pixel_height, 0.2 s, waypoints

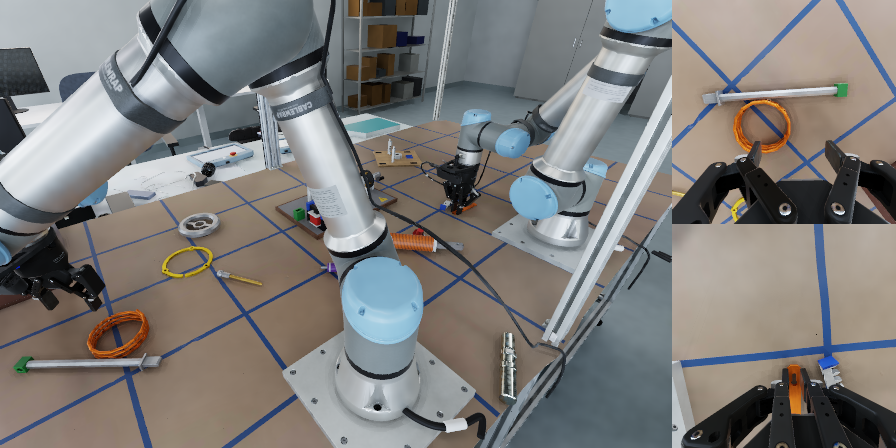R 402 566 966, 0 100 0, -56 0 83, 17. L -514 477 455, 0 100 6, -100 0 4, 84. Camera 579, -1 54 84, 100 1 0

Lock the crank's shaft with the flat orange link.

R458206029500501500483 L075307102500500500501
